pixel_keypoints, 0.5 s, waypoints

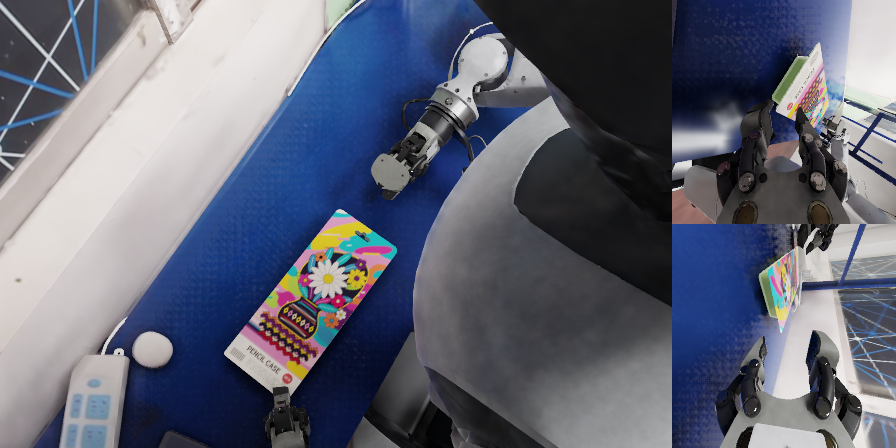R 79 -55 936, -63 78 -4, -21 -22 -95, 58. L -75 254 842, -19 -41 89, -18 -88 -44, 28. Camera 938, 0 -33 -95

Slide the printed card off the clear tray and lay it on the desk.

R591378509548475504544460507 L458860500445749501451783499
